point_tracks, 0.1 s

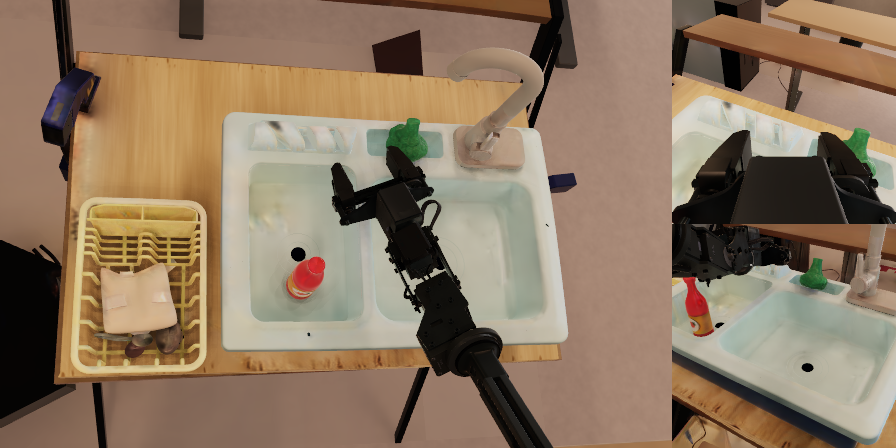R 32 -57 709, -38 -76 52, 93 -33 19, 51. Camera 780, 22 -28 -93
0: (417.2, 261.0, 0.647)
1: (335.4, 180.5, 0.703)
2: (397.8, 159.5, 0.716)

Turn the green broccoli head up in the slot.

0: (444.4, 258.1, 0.672)
1: (368.5, 169.0, 0.716)
2: (430.1, 153.3, 0.731)
